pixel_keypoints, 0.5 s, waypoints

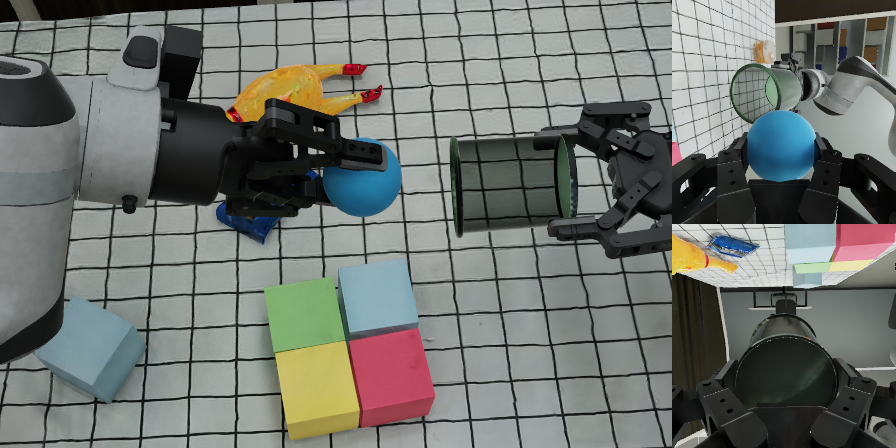R 189 -36 724, -99 8 9, 3 89 -46, 80. L 13 -37 645, 94 11 31, 33 -44 -84, 49. Camera 839, 0 -46 -89

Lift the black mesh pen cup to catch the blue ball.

R830487510703423439714516463 L371399486530418516516445464
